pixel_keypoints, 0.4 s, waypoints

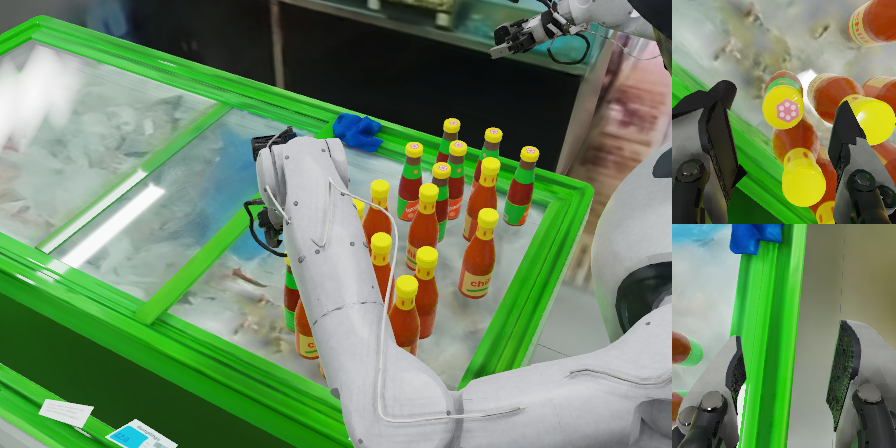R 332 -366 1381, -75 21 63, 39 -63 67, 48. L -66 6 1035, -11 27 96, 98 -15 16, 49. Camera 998, 0 -73 -68

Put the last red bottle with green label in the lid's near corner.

R714203500655250498663226501 L464520543481542538437553538
